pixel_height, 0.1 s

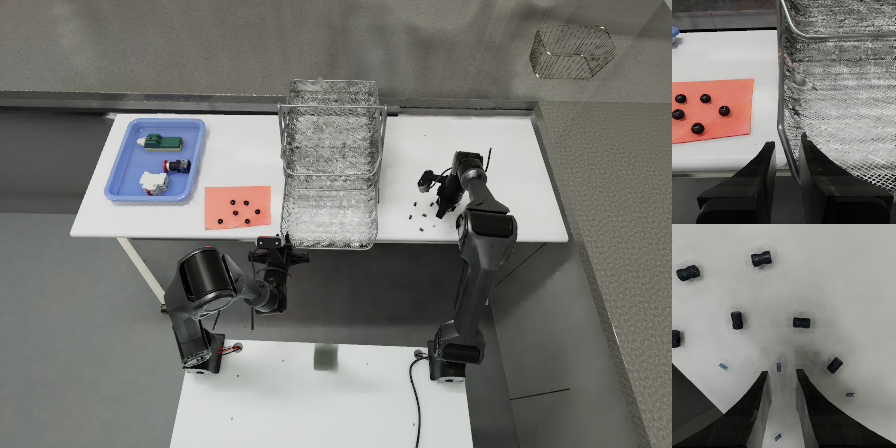R 323 945 570, 0 100 1, 52 0 85, 17. L -141 908 451, 2 38 93, 100 0 -2, 19. Camera 978, 0 88 48, 100 0 0

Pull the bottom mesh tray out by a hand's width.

R444208034500500499499 L283238070499500499516
